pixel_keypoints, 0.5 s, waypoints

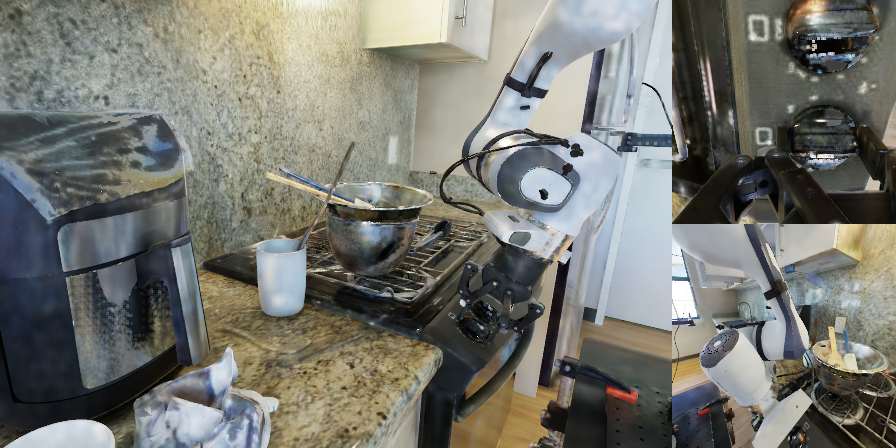R 245 177 716, -38 84 39, 75 52 -41, 54. Camera 355, 2 -97 -25

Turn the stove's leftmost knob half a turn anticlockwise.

R677569492631643478650658508
